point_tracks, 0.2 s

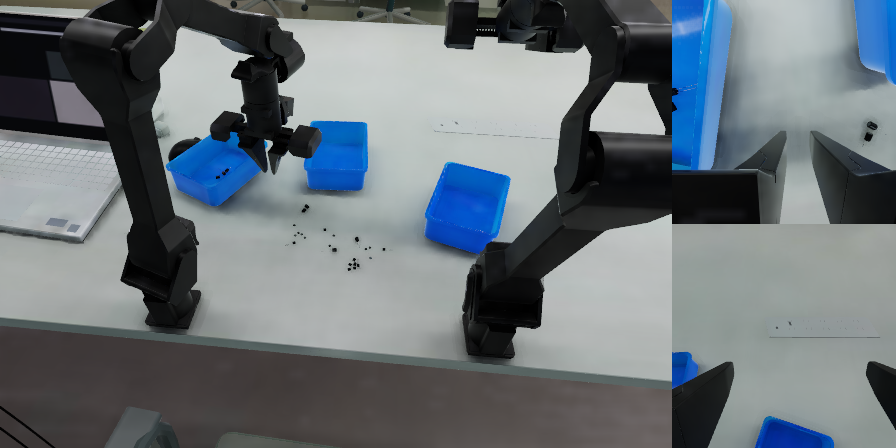R 254 -280 669, 8 -8 99, 99 7 -8, 86. L -122 -104 793, -1 70 71, 95 22 -20, 15. Camera 557, 1 -70 -71
0: (527.1, 11.8, 0.550)
1: (464.8, 42.4, 0.673)
2: (534.5, 45.0, 0.665)
10: (262.4, 109.4, 0.708)
11: (278.3, 169.5, 0.789)
12: (261.0, 165.8, 0.797)

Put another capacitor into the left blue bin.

0: (527.1, 12.0, 0.550)
1: (464.8, 42.6, 0.673)
2: (534.5, 45.0, 0.665)
10: (290.3, 127.3, 0.690)
11: (303.2, 187.9, 0.769)
12: (286.3, 181.9, 0.780)
